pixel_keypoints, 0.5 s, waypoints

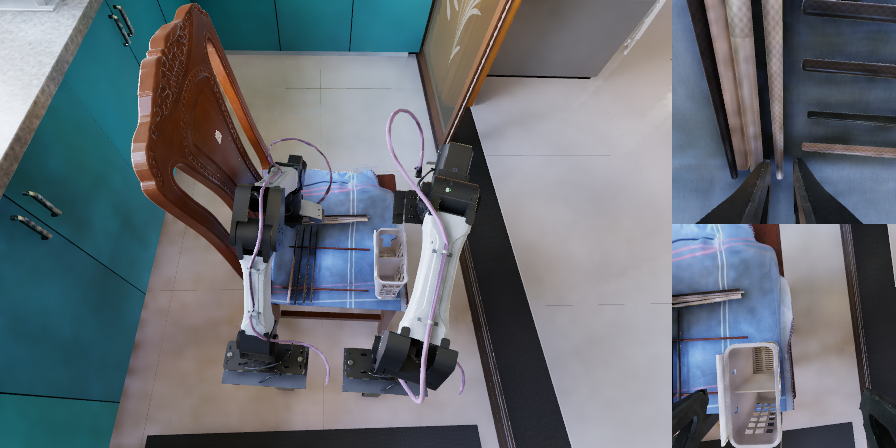R 190 -27 776, 4 4 100, 100 7 -4, 90. L -137 -4 1104, -8 51 86, 3 86 -50, 13. Camera 970, 0 -50 -87

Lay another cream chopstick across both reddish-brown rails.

R599475500 L456467502457504504457494500
